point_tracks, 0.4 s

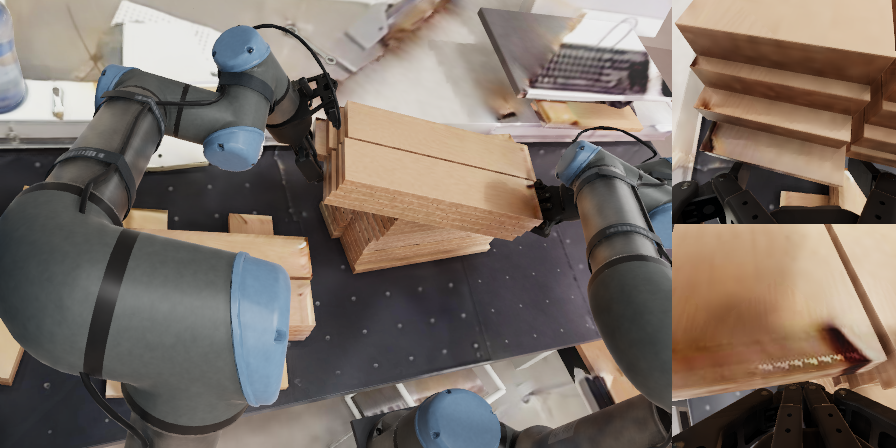R 327 -16 1114, -86 21 47, 13 -79 60, 1. L -35 -118 1053, 33 41 85, 23 84 -49, 86. Camera 1007, 32 -54 -78
0: (567.6, 201.9, 1.057)
1: (503.5, 220.1, 1.107)
2: (503.0, 211.8, 1.120)
10: (291.1, 124.3, 0.951)
11: (323.3, 183.5, 1.027)
12: (311.1, 138.3, 1.080)

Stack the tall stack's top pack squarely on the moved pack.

0: (556.5, 201.7, 1.043)
1: (491.8, 219.9, 1.092)
2: (491.5, 211.5, 1.105)
10: (278.3, 125.5, 0.932)
11: (312.8, 184.9, 1.009)
12: (300.7, 138.8, 1.060)
